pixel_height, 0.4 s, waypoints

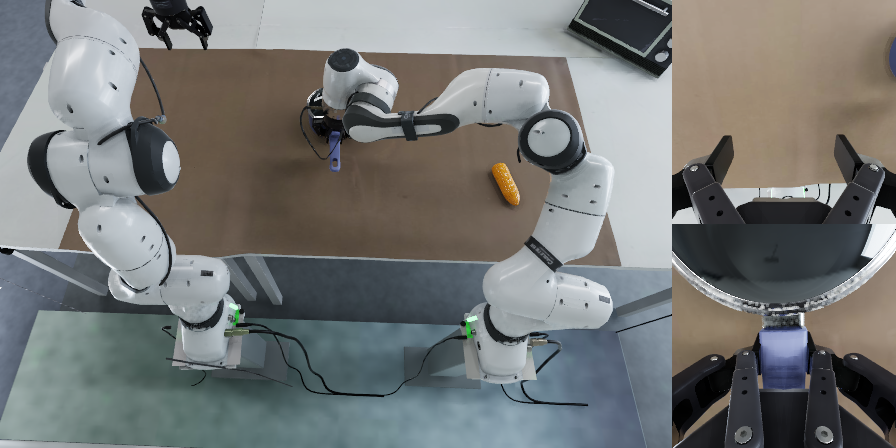R -13 1006 747, -8 99 11, 100 9 -4, 38. L -376 733 826, 3 100 -3, 100 -3 -5, 88. Camera 1077, -1 91 42, 100 1 0

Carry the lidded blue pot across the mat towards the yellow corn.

R391138078499526501462
